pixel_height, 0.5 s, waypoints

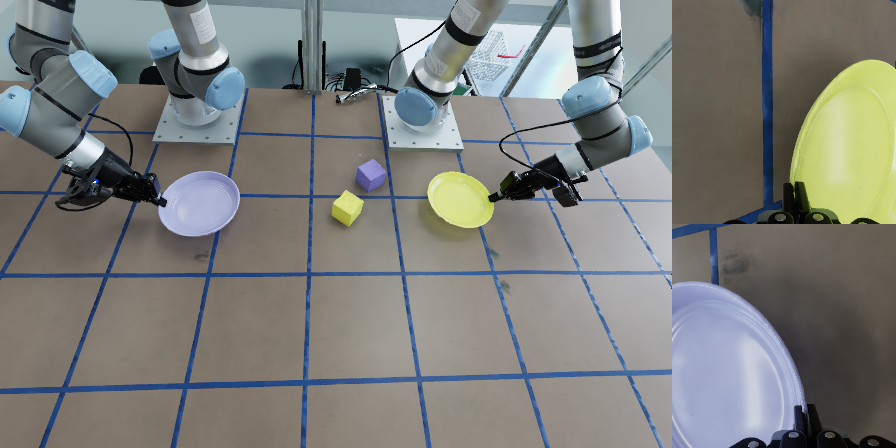R -402 642 423, 42 91 1, -91 42 -2, 5. L 477 644 476, -62 79 -1, -79 -62 -2, 4. Camera 708, 5 86 50, 100 -6 0

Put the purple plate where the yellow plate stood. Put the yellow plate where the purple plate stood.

R159202062500499500495 L493199059500499500496
